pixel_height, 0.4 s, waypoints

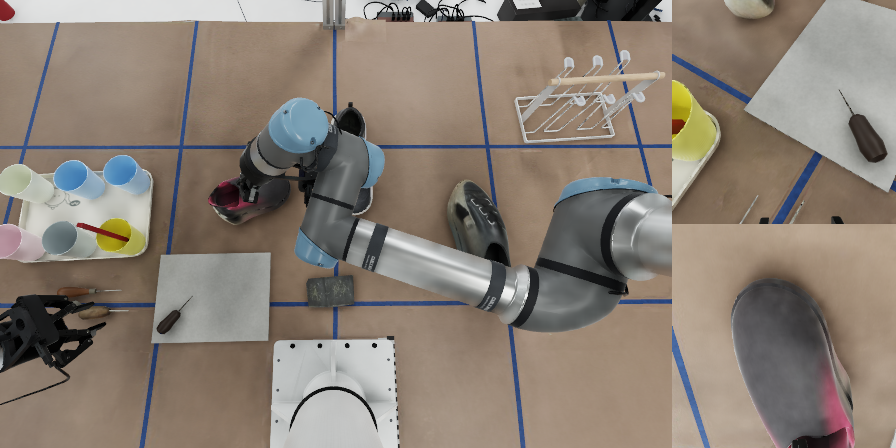R -197 732 301, -48 87 7, -3 6 -100, 0. L -486 762 22, 30 90 33, 55 11 -82, 46. Camera 859, 1 96 27, 100 -1 0

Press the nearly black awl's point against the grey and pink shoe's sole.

R243182123500501500499 L093316097500500500499
